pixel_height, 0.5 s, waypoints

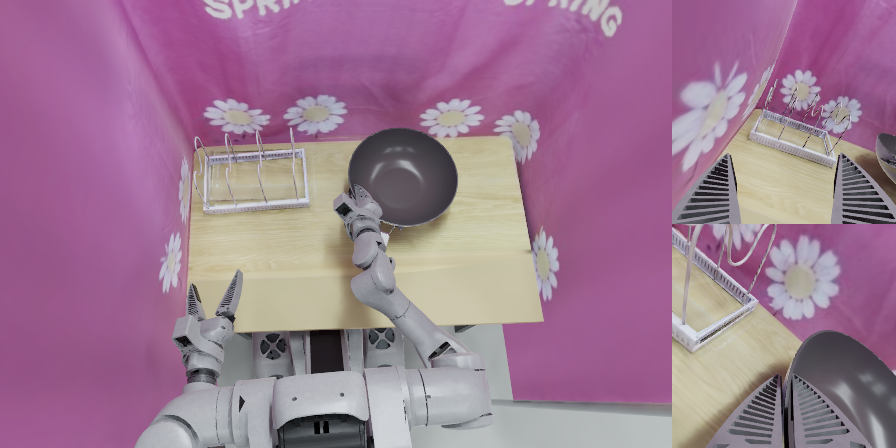R 43 1212 554, -9 60 80, 72 -51 47, 10. L -302 1099 261, -6 37 93, 93 -32 19, 119. Camera 1327, -1 94 35, 100 1 0

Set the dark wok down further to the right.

R357186129503501499490
